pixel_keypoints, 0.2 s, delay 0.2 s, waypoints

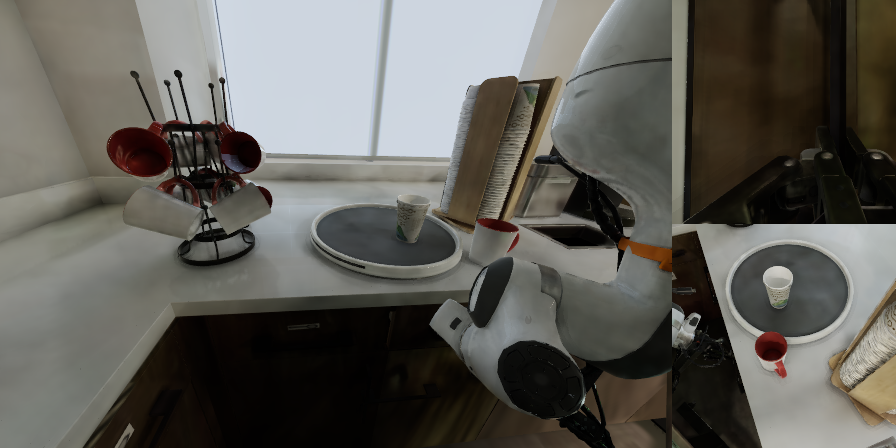R 302 267 524, 29 33 90, 4 93 -36, 11. Camera 326, 3 -91 -41

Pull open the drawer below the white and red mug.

R690780226658730286662749290
